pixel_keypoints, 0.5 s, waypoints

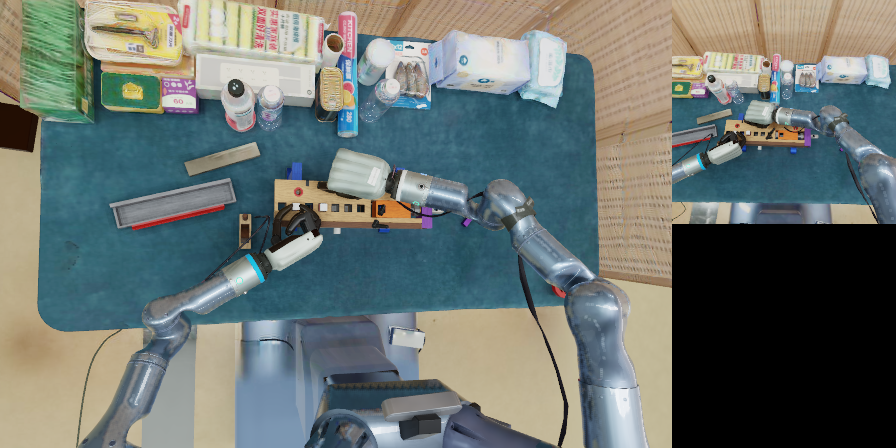R -1 -65 811, -40 40 82, -91 -26 -32, 0, tips -12 101 103, -34 106 135, -40 78 98, -55 78 85, -68 79 71. L -80 -38 786, -9 -86 51, 97 3 23, 13, tips -7 100 110, 11 112 144, 17 79 86, 33 80 75, 51 81 70. Camera 948, 20 -4 -98

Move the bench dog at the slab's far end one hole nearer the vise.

R526410516506458516497454516t500500500i500499500 L463554500471473502449471498t500499502i500501500l500500500
